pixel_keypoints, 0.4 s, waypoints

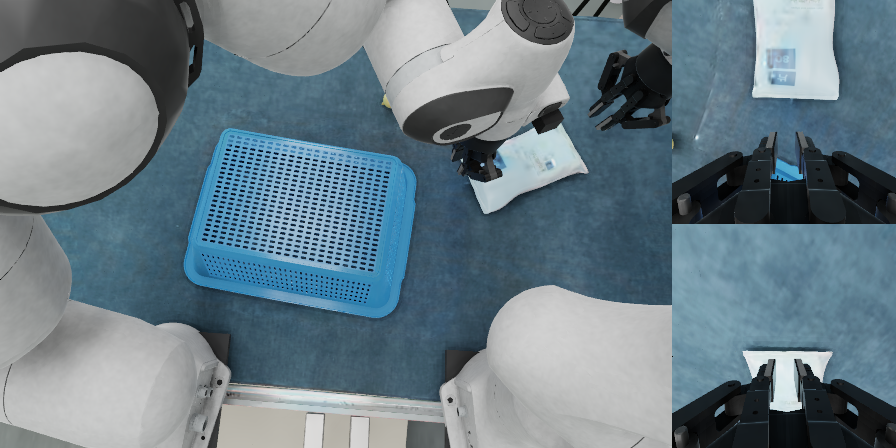R 425 -173 806, -21 34 92, 39 89 -24, 18. L 192 -97 769, 3 28 96, 35 90 -28, 18. Camera 804, 0 -30 -95

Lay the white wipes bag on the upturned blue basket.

R820270528757324525770357522 L646366545630436537620401538
